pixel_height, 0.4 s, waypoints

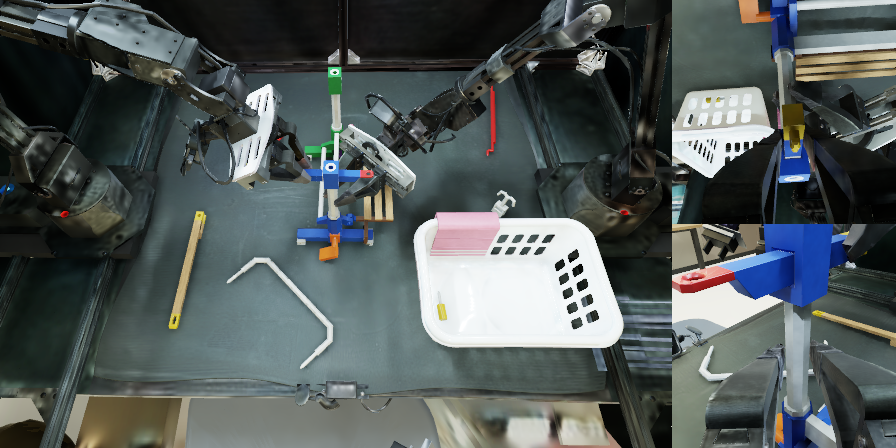R -14 537 356, -73 1 -68, -68 1 73, 15. L -55 471 356, 49 87 -3, 4 1 100, 11. Camera 674, -2 87 50, 100 2 0

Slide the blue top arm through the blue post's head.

R334197137501500501517 L305173202500500500515
